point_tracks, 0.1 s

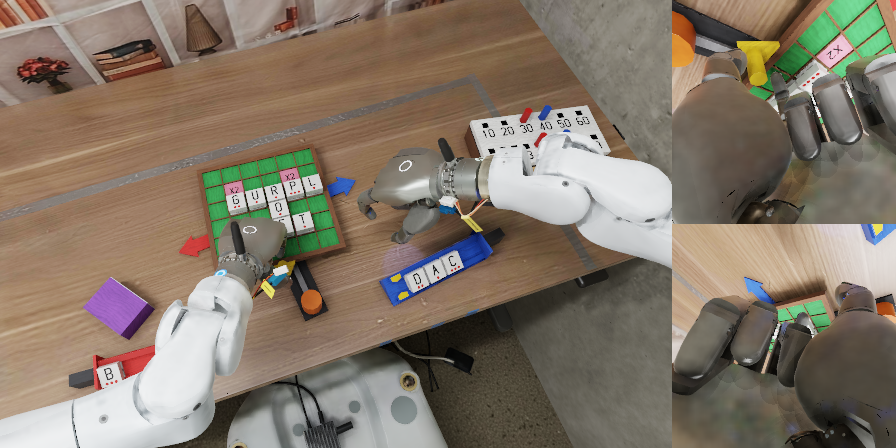R 80 1 726, 0 44 90, 66 67 -33, 40, tips -65 -139 232, -61 -188 232, -30 -138 133, -6 -138 135, 8 -150 123. L -93 71 772, 0 45 89, -25 -86 43, 32, tips -65 145 220, -65 186 222, -35 150 122, -17 156 123, 5 158 114. Camera 783, 0 -44 -90
0: (395.1, 185.8, 0.618)
1: (373.3, 212.0, 0.736)
2: (399.5, 237.4, 0.716)
3: (-0.065, -0.139, 0.232)
4: (-0.061, -0.188, 0.232)
5: (-0.030, -0.138, 0.133)
6: (-0.006, -0.138, 0.135)
7: (0.008, -0.150, 0.123)
10: (271.7, 236.0, 0.664)
11: (277.8, 252.6, 0.783)
12: (283.9, 280.3, 0.760)
13: (-0.065, 0.145, 0.220)
14: (-0.065, 0.186, 0.222)
15: (-0.035, 0.150, 0.122)
16: (-0.017, 0.156, 0.123)
17: (0.005, 0.158, 0.114)

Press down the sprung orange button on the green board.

0: (395.2, 185.8, 0.618)
1: (372.8, 211.6, 0.736)
2: (400.0, 237.9, 0.716)
3: (-0.065, -0.139, 0.231)
4: (-0.061, -0.187, 0.232)
10: (271.8, 235.8, 0.664)
11: (277.6, 251.6, 0.783)
12: (284.0, 280.8, 0.760)
14: (-0.065, 0.186, 0.221)
